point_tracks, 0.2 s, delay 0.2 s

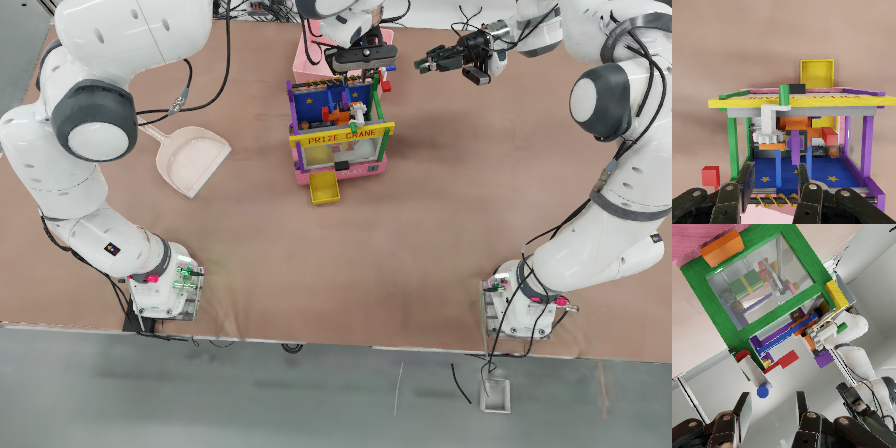R 231 -428 971, -95 31 6, 16 63 -76, 38. L 41 -341 840, -1 30 95, -99 16 -6, 36. Camera 1090, 1 -32 -95
0: (464.2, 51.0, 0.964)
1: (417.7, 62.9, 0.993)
2: (425.0, 69.3, 0.949)
10: (356.7, 37.7, 0.725)
11: (341.7, 80.0, 0.838)
12: (365.0, 76.9, 0.841)

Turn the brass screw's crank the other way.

0: (460.8, 46.8, 0.968)
1: (414.3, 56.9, 0.997)
2: (420.9, 63.5, 0.954)
10: (356.5, 38.7, 0.731)
11: (342.0, 81.6, 0.843)
12: (365.5, 78.4, 0.846)
